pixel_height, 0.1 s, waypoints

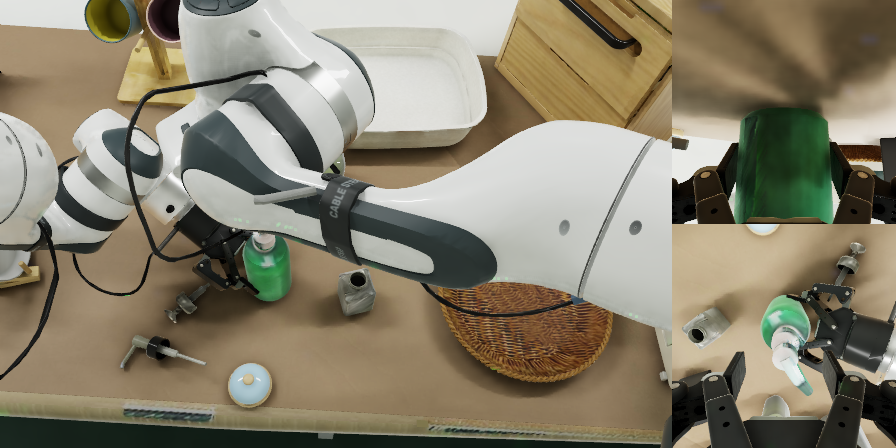R -77 633 390, 0 100 -1, -94 0 34, 67. L -80 819 398, 73 54 -42, 49 1 87, 70. Camera 851, 3 86 52, 100 -4 0

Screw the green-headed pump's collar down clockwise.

R264230178501501500490 L267274032500501499460
